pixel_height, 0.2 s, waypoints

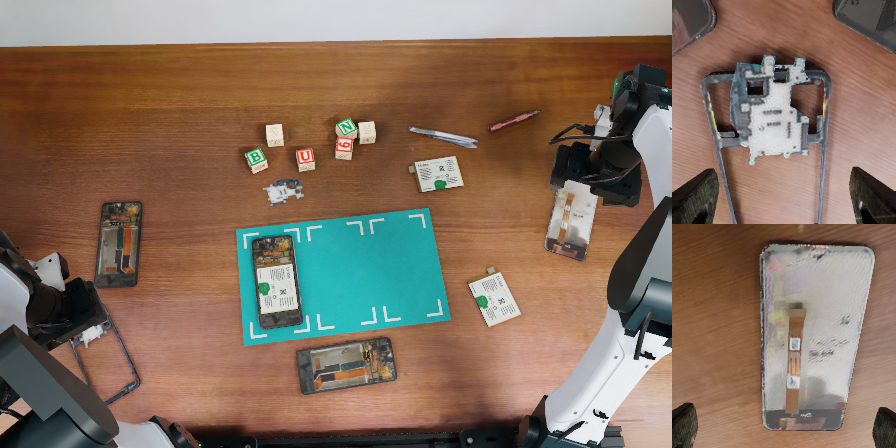R 414 828 370, 3 100 -1, 95 -3 -32, 84. L -375 853 152, 4 100 -2, 86 -3 51, 62. Camera 907, 1 94 35, 100 -1 0

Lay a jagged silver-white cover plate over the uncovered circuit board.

R586189071502499502501 L077323057502498503501
